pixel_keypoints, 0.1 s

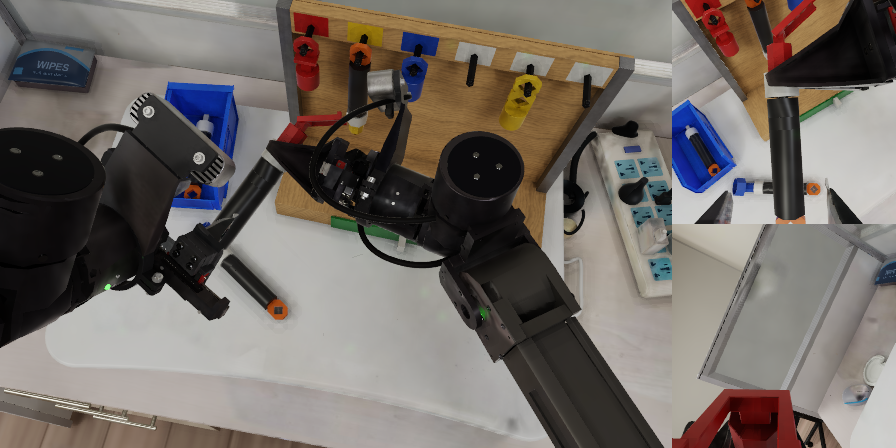R -48 -65 543, -88 -40 26, 26 5 96, 26. L -112 -14 480, 43 -29 85, 75 64 -16, 49. Camera 817, 0 -41 -91

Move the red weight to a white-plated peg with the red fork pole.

R562462490438381499444388455 L248549500397517499333433501
